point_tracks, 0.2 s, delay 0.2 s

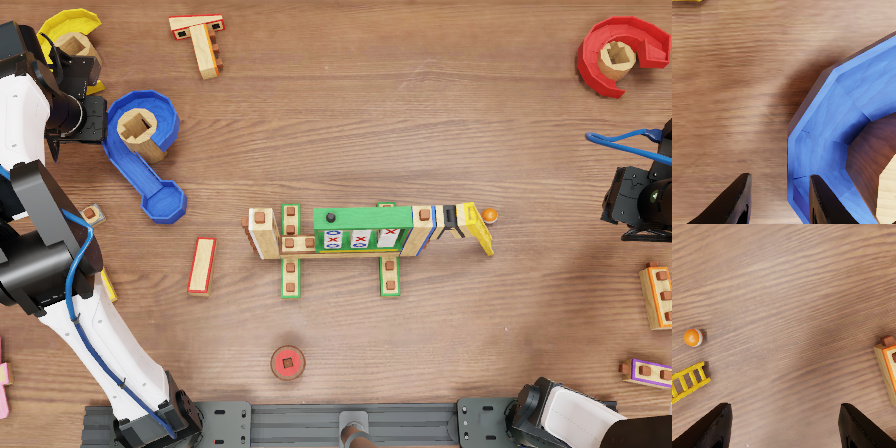R 382 -22 739, 7 2 100, 95 29 -8, 52. L -392 -153 919, 1 5 100, 100 3 -1, 28. Camera 910, 2 -31 -95
0: (677.7, 201.0, 0.619)
1: (601.9, 198.8, 0.741)
2: (656.3, 214.8, 0.736)
10: (57.5, 111.8, 0.799)
11: (109.0, 130.2, 0.919)
12: (79.6, 129.4, 0.920)

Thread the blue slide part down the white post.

0: (677.9, 201.2, 0.619)
1: (601.8, 198.8, 0.741)
2: (656.4, 214.8, 0.736)
10: (63.9, 113.0, 0.813)
11: (113.5, 131.1, 0.933)
12: (84.9, 130.4, 0.933)
